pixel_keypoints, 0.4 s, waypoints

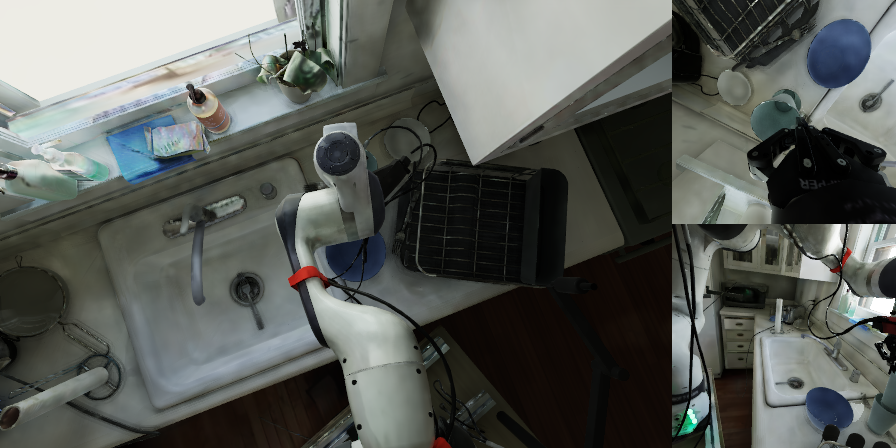R 28 -103 928, 8 1 100, -64 77 4, 3. Camera 1151, 0 -11 -99

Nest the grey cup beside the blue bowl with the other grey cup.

R508429552513436546509443545
